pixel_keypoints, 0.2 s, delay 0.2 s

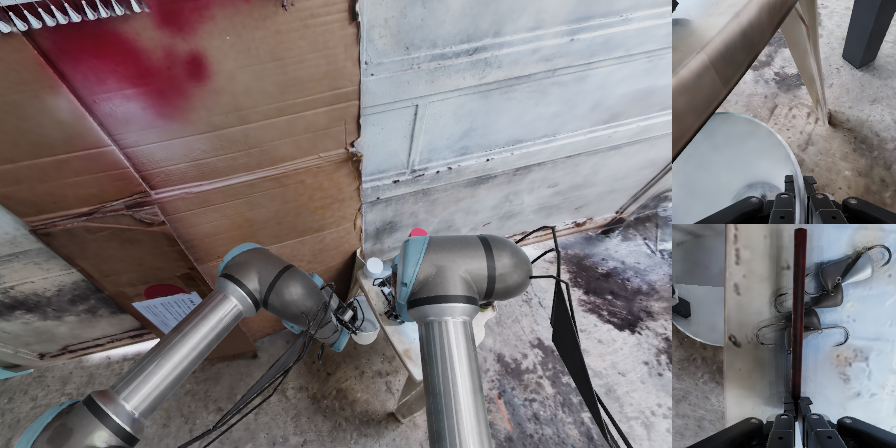R 235 346 1204, 10 74 67, 88 -38 29, 7. L 72 412 1287, 53 70 49, -61 71 -35, 10. Camera 1663, -6 -56 -82

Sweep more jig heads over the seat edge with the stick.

R558618496556649496559646493 L502633500517662502520656498
